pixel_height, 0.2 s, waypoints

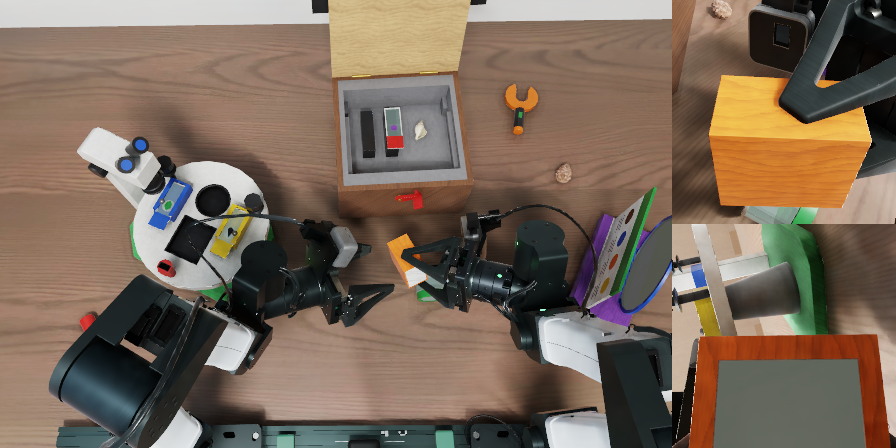R 93 807 236, -91 28 31, 21 95 -25, 50. L 38 801 227, 92 24 31, 38 -36 -85, 76. Camera 914, -2 94 35, 100 2 0

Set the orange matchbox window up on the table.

R421269114538490484493 L375269113500500500501
